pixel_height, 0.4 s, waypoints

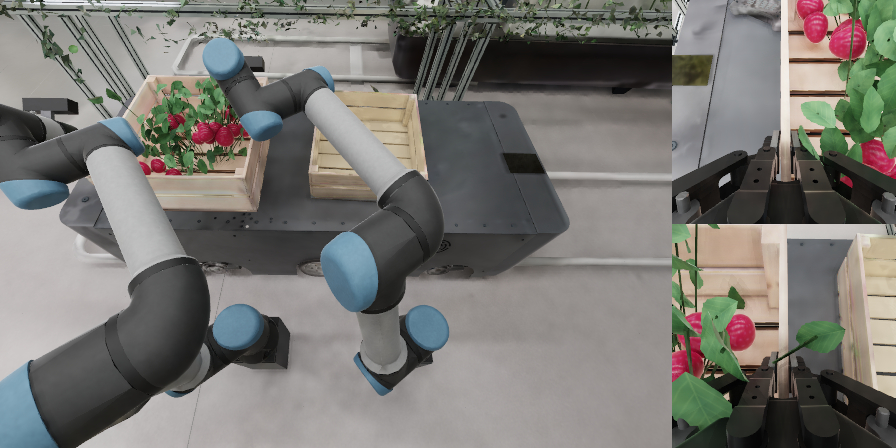R -213 558 711, 0 85 53, 100 -1 1, 8. L -581 548 536, 0 83 56, 100 -1 0, 8. Camera 832, 2 86 51, 100 -2 0

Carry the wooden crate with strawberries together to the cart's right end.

R266110284502502501492 L112148293501501501492
